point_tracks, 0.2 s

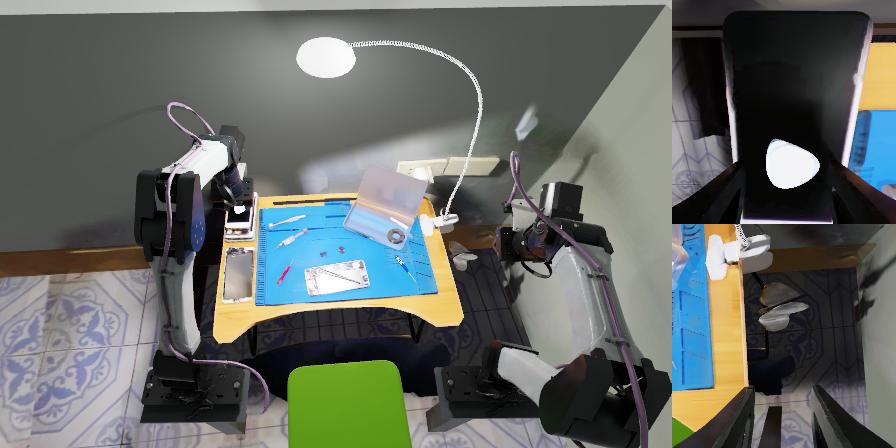R 366 46 847, -5 9 100, 100 0 5, 31. L -261 -44 1039, -4 47 88, 100 -5 7, 46. Camera 891, 3 -56 -83
0: (535.5, 243.2, 0.727)
1: (493.3, 245.3, 0.846)
2: (516.3, 245.2, 0.848)
10: (228.9, 181.7, 0.933)
11: (250.4, 206.8, 1.041)
12: (225.3, 207.9, 1.036)

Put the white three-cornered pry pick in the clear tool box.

0: (535.9, 242.6, 0.726)
1: (493.6, 244.6, 0.845)
2: (516.5, 244.5, 0.847)
10: (229.3, 181.3, 0.934)
11: (251.0, 205.8, 1.043)
12: (226.1, 206.9, 1.039)
